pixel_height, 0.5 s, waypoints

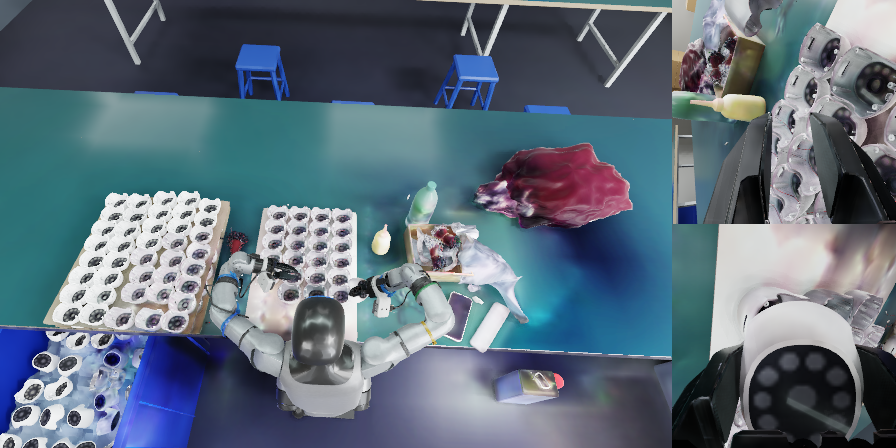R 101 1061 419, -60 80 3, -79 -58 -23, 61. L -109 1026 470, 92 38 -5, -37 84 -39, 21. Camera 1181, 2 84 54, 100 -3 0

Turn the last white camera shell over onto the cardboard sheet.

R341288127526468521493 L300273156489488464501
